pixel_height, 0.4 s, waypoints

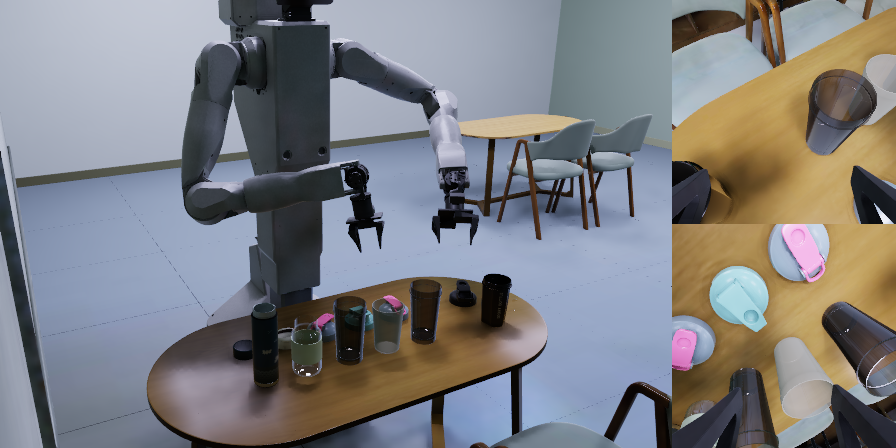R 99 684 1681, 19 97 -13, 97 -21 -12, 55. L 350 673 1703, -10 58 -81, -99 0 13, 88. Base. Head 0 64. Camera 932, 0 34 94, 100 0 0

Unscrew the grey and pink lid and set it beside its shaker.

R368244257501505499502 L455240259500500500502 B500500500 E500500
